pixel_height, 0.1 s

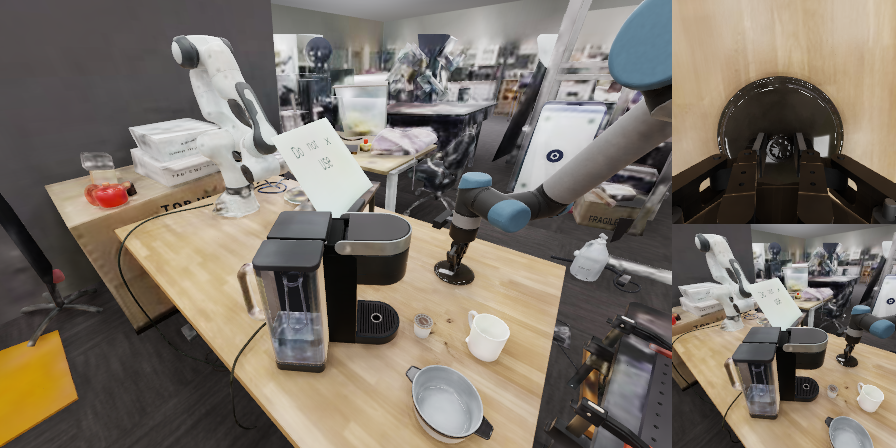R 367 559 680, 0 100 0, 70 0 71, 24. Camera 594, -2 50 86, 100 3 0

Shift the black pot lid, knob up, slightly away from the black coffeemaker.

R458256068500500500476
